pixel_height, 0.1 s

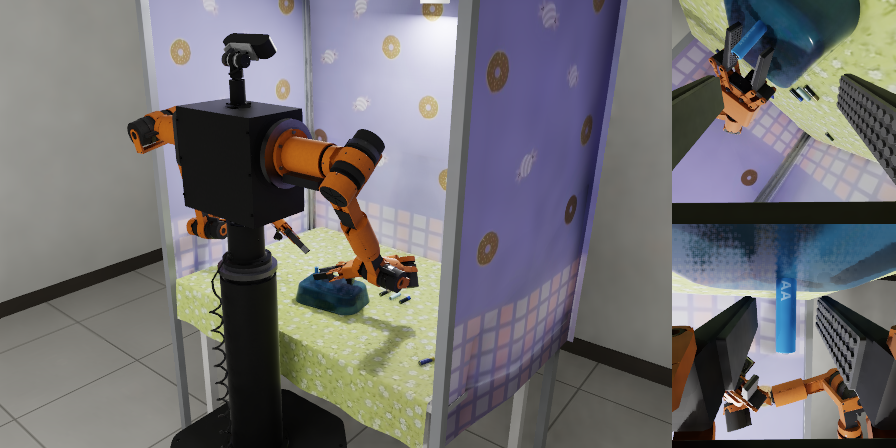R -54 851 1836, -85 34 40, -42 1 -91, 39. L -111 802 1939, 66 50 -56, 20 60 78, 71. Camera 938, 0 34 94, 100 0 0

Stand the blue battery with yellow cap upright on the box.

R323273093500500500502 L305249137500499500502
